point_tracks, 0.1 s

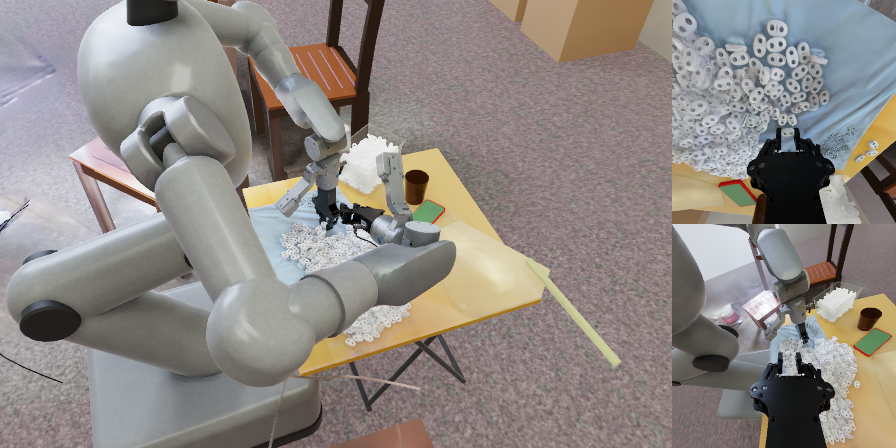R 31 -31 1133, -41 -30 86, 90 -3 43, 22. L -25 -5 1435, -2 70 71, -61 -57 55, 20. Camera 1052, 0 -70 -72
0: (379.6, 226.7, 1.029)
1: (341.9, 209.0, 1.124)
2: (360.3, 208.7, 1.142)
10: (326.5, 187.3, 1.350)
11: (321.6, 217.8, 1.446)
12: (331.1, 226.7, 1.424)

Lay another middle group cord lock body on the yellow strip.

0: (379.6, 226.8, 1.029)
1: (341.7, 209.0, 1.124)
2: (360.5, 208.7, 1.142)
10: (317.8, 171.1, 1.364)
11: (313.9, 203.3, 1.458)
12: (323.6, 209.9, 1.441)
